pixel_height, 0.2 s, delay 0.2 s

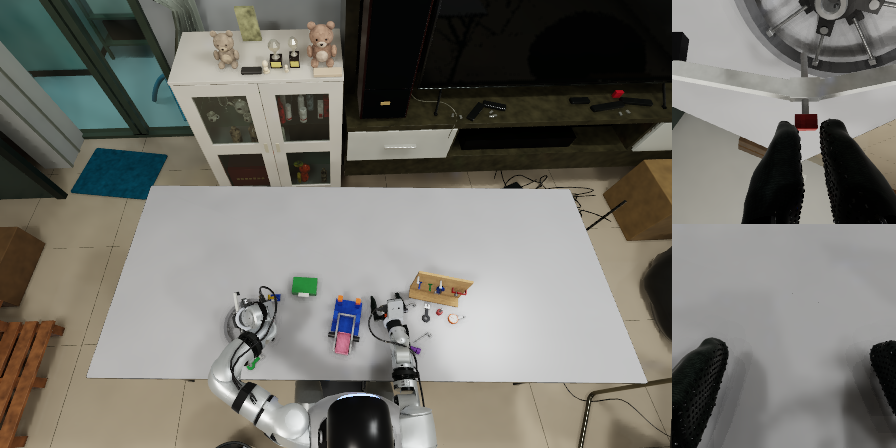R 173 1148 359, -16 30 94, 99 5 16, 78. L -298 1038 251, -53 84 12, 30 32 -90, 11. Camera 1169, 0 87 49, 100 0 0

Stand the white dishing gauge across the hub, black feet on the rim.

R385297021 L241318120479523518489
